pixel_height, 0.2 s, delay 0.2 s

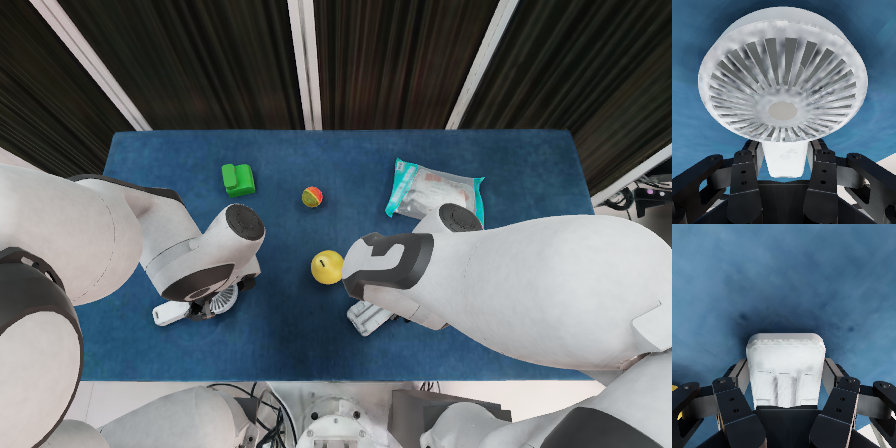R 98 833 146, -24 95 -18, 61 0 -79, 63. L -317 828 143, -53 81 -24, 40 -1 -92, 38. Camera 857, 0 93 36, 100 1 0

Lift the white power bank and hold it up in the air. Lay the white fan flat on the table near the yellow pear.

R405287075500506501460 L182295115500501501462
